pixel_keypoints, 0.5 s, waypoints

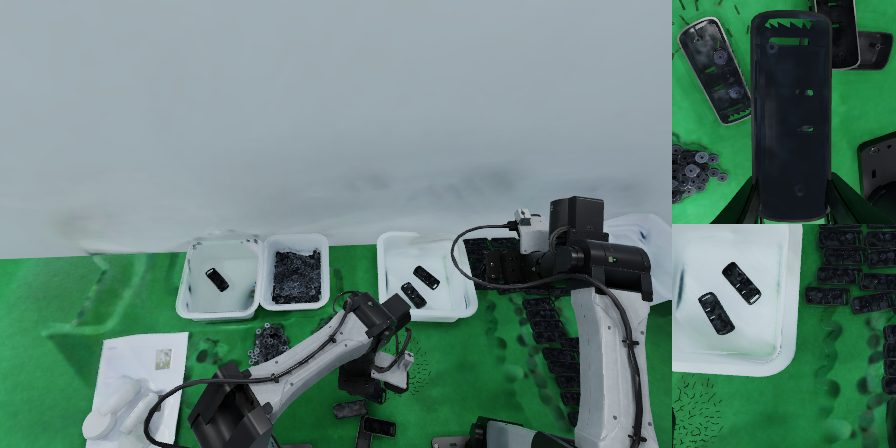R 340 91 664, -2 16 99, 100 -2 3, 98. L 39 331 704, -4 76 65, -14 64 -75, 30. Camera 884, -1 -63 -78

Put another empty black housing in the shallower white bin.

R711567500641571500702568500 L522685484518734507519720474
